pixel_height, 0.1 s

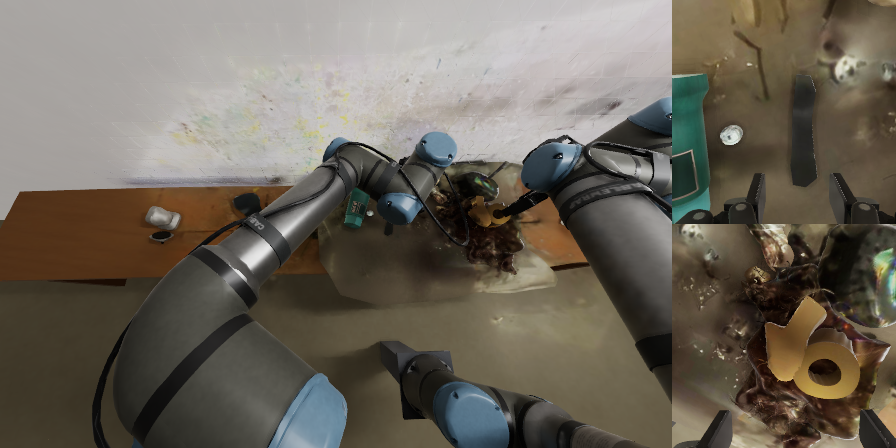R 510 559 257, -2 100 0, 86 1 52, 87. L 195 658 279, 0 100 0, 95 0 -31, 48. Camera 757, 1 94 34, 100 -1 0

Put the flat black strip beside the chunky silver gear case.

R515206198500500500501 L395215066500500500499
